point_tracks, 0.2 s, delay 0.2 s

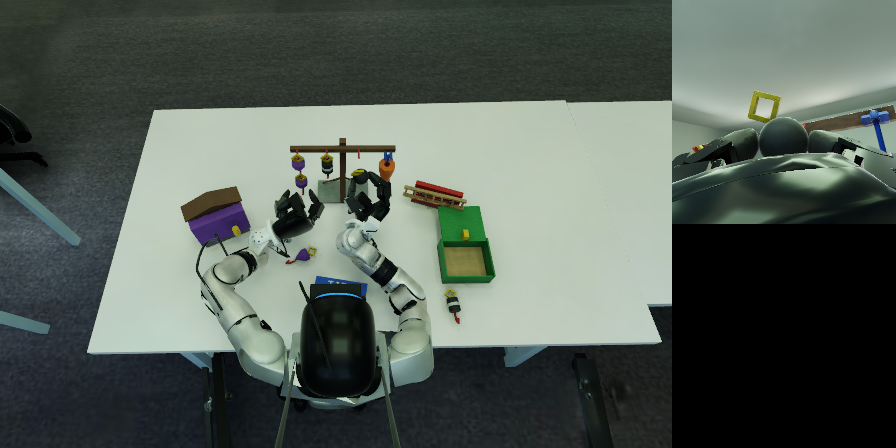R 60 -107 926, -31 -93 -21, 89 -36 28, 36, tips -30 64 129, -30 108 124, -56 44 53. L -91 -78 1002, 2 -83 55, 100 -1 -5, 47, tips 27 55 123, 31 114 125, 53 41 49. Camera 995, -2 -48 -88
0: (376.3, 225.9, 0.951)
1: (351.0, 182.5, 0.919)
2: (371.8, 174.7, 0.934)
3: (-0.030, 0.064, 0.129)
4: (-0.030, 0.108, 0.124)
5: (-0.056, 0.044, 0.053)
10: (296.5, 233.4, 0.935)
11: (313.3, 193.3, 1.000)
12: (286.9, 193.6, 1.003)
13: (0.027, 0.055, 0.123)
14: (0.031, 0.114, 0.125)
15: (0.053, 0.041, 0.049)

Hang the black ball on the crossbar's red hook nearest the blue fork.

0: (367.1, 225.2, 0.953)
1: (351.4, 177.3, 0.927)
2: (366.3, 174.5, 0.947)
10: (296.5, 233.4, 0.935)
11: (314.3, 193.3, 1.000)
12: (285.9, 193.6, 1.003)
13: (0.026, 0.055, 0.123)
14: (0.031, 0.113, 0.125)
